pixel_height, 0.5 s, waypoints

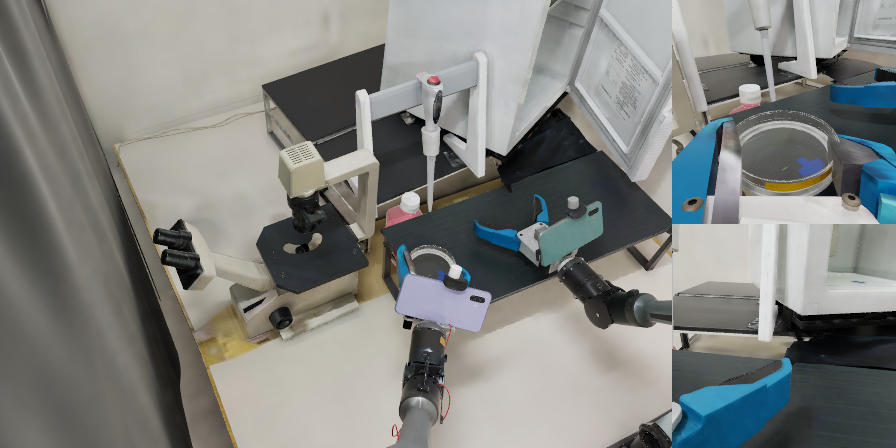R 349 1019 881, -44 6 90, 90 -4 44, 127. L 181 1009 733, 21 19 96, 98 0 -22, 89. Camera 1214, 0 77 64, 100 0 0

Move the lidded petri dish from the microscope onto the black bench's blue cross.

R505213195 L447273183501507500495
